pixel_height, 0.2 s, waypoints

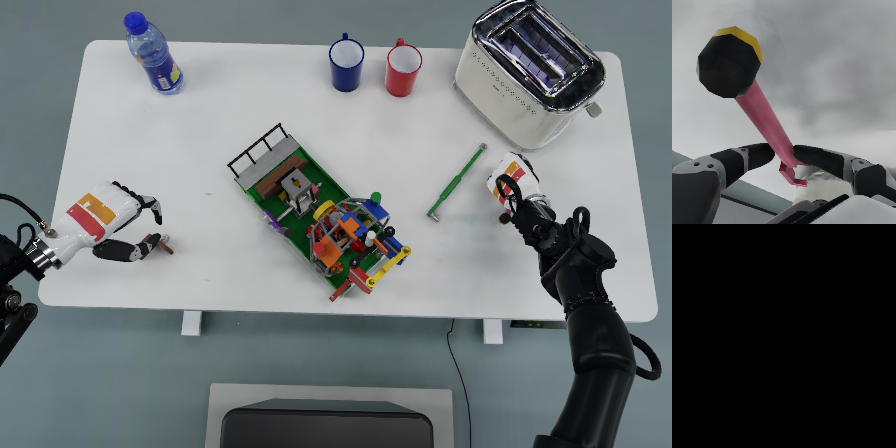R 370 986 376, 52 80 30, -70 20 68, 12, tips -8 114 203, -9 151 205, -16 119 145, -37 123 145, -55 128 144. L -289 800 233, 55 84 -3, 39 -23 89, 20, tips -16 124 184, -11 172 184, 1 134 131, 21 141 129, 39 150 128. Camera 1023, 0 96 29, 100 0 0

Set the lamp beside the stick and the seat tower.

R521185044500500499488m500500500 L155230222500500500506t500501500i500499500
